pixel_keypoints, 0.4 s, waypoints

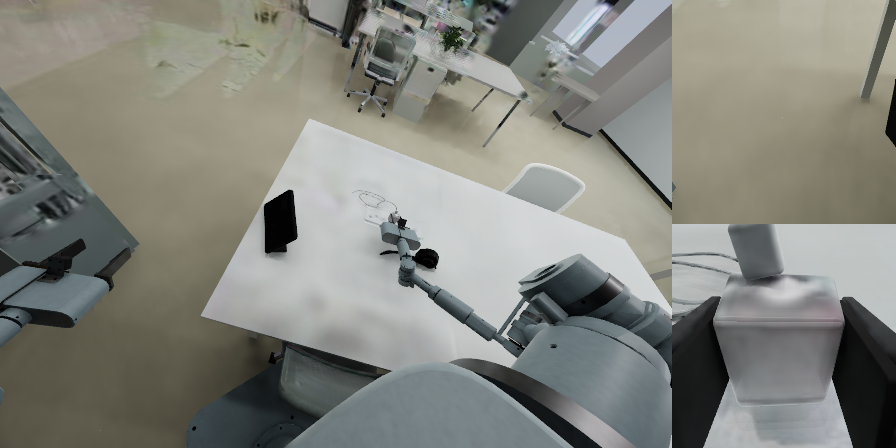R 269 -25 1048, 6 -55 83, 95 29 12, 38. L -552 64 540, -4 -53 85, 95 23 19, 88. Base. Head -34 60. Camera 803, 27 -55 -80

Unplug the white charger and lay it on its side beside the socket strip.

R566511483557486486565490484 E500500
